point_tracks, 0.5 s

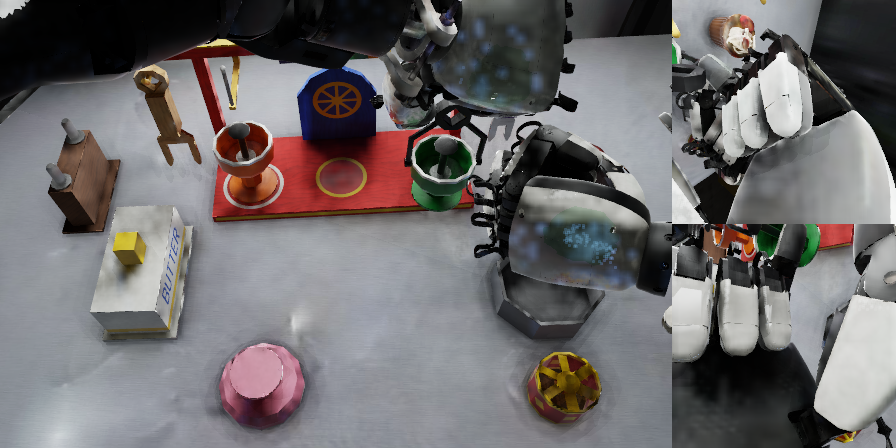R 178 -55 495, 2 -20 98, 100 -4 -3, 39, tips 44 105 69, 46 40 75, 27 74 5, 40 74 -9, 51 73 -27. L 98 -97 475, 4 62 78, 100 -4 -2, 27, tips 36 -99 69, 35 -45 71, 12 -75 5, 24 -76 -10, 38 -77 -26. Camera 491, -5 -56 -82
0: (599.0, 176.9, 0.377)
1: (505.1, 162.6, 0.496)
2: (573.3, 159.8, 0.494)
3: (0.044, 0.105, 0.069)
4: (0.046, 0.040, 0.075)
5: (0.027, 0.074, 0.005)
6: (0.040, 0.074, -0.009)
7: (0.051, 0.073, -0.027)
10: (473.5, -30.1, 0.381)
11: (480.3, 107.3, 0.475)
12: (424.5, 110.0, 0.475)
13: (0.036, -0.099, 0.069)
14: (0.035, -0.045, 0.071)
15: (0.012, -0.075, 0.005)
16: (0.024, -0.076, -0.010)
17: (0.038, -0.077, -0.026)

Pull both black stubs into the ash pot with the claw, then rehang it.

0: (598.4, 174.0, 0.378)
1: (506.9, 160.4, 0.497)
2: (570.8, 157.8, 0.495)
3: (0.043, 0.106, 0.069)
10: (430.5, 65.1, 0.331)
11: (432.0, 203.8, 0.422)
12: (396.6, 195.1, 0.428)
